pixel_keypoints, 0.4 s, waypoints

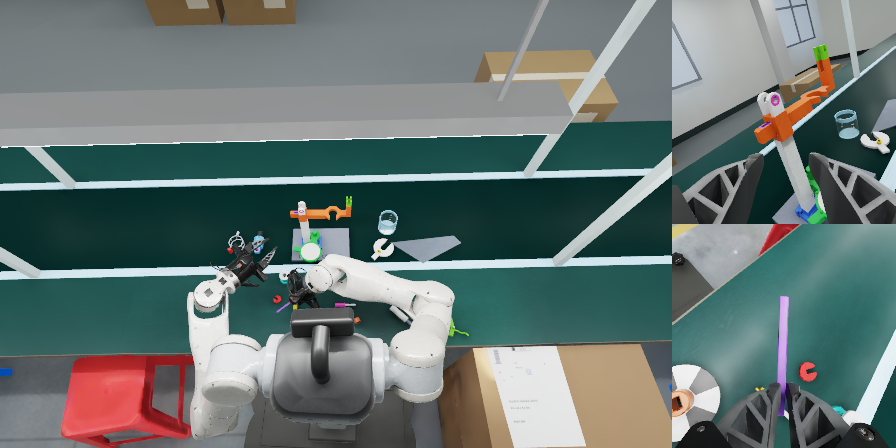R -146 260 1308, -51 49 70, -62 -78 10, 6. L -217 71 1247, 64 -56 53, 69 72 -8, 34. Camera 1395, -1 -50 -86

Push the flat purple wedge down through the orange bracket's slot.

R498565480473578475470572471 L413561499449542484442523476
